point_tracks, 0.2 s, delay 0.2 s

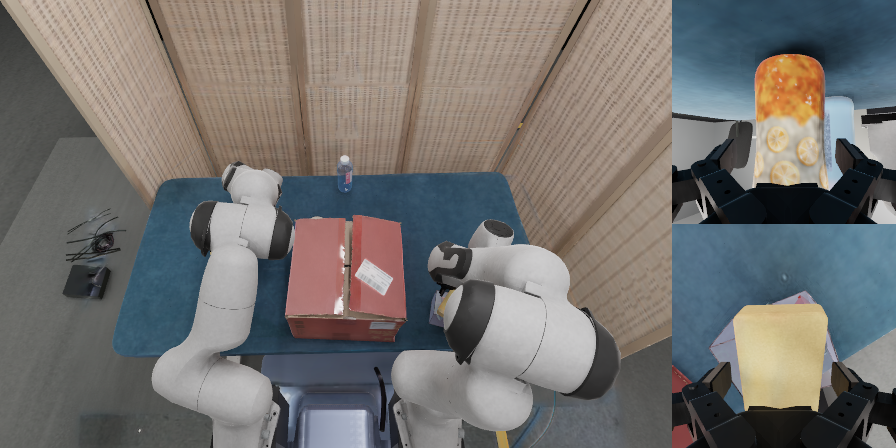R 355 229 1160, -7 67 74, 79 49 -36, 85. L -356 126 1287, -45 89 -9, 87 41 -29, 85. Camera 1211, -2 -55 -83
0: (469.8, 278.6, 1.071)
1: (440.8, 292.0, 1.179)
2: (473.0, 311.9, 1.141)
10: (244.4, 229.7, 1.297)
11: (240.0, 269.5, 1.272)
12: (214.8, 255.5, 1.302)

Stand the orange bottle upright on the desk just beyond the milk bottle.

0: (475.5, 269.1, 1.019)
1: (444.1, 283.8, 1.126)
2: (477.9, 304.5, 1.089)
10: (251.8, 211.6, 1.287)
11: (247.5, 251.3, 1.260)
12: (221.9, 237.8, 1.291)
